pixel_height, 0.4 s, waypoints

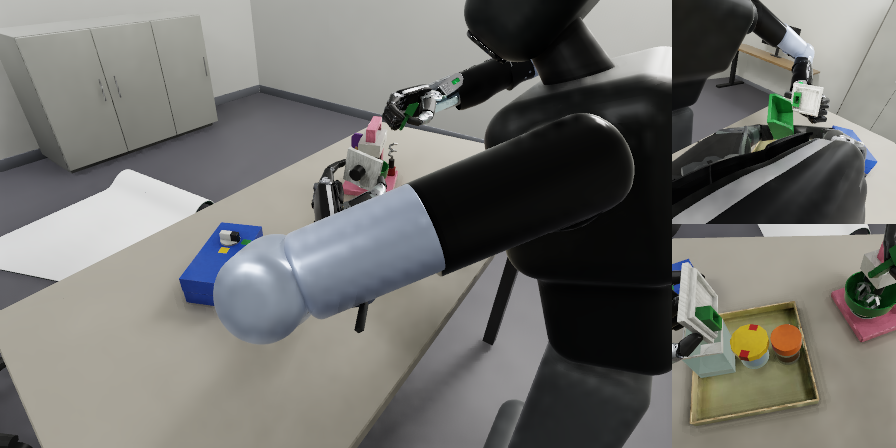R 141 283 791, -22 4 -97, -94 -28 21, 6, tips 1 37 138, -7 62 128, -10 40 76, -28 43 76, -45 48 72. L 37 311 617, 52 -32 79, -85 -19 48, 63, tips -21 -2 143, -11 73 131, 0 49 79, 16 48 69, 34 54 70. Camera 496, 0 56 83, 100 0 0

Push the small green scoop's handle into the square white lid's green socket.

R393136212427497513494i500501500m500500500r500500500 L361162196514496491456t500500500i500501500m500500500
